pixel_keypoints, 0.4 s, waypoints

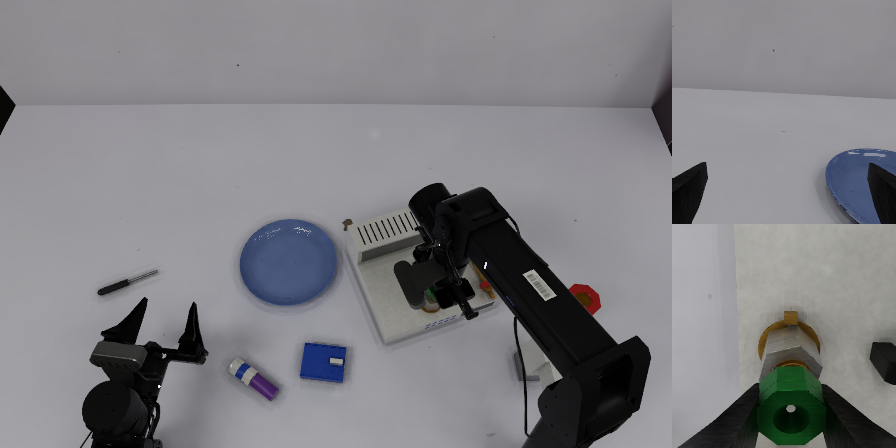R 176 111 831, 2 51 86, -36 -80 48, 32. L -276 138 789, 14 -85 51, 99 7 -15, 88. Camera 877, -1 -52 -85

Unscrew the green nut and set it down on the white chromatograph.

R614544487605608491595577485 L309735500
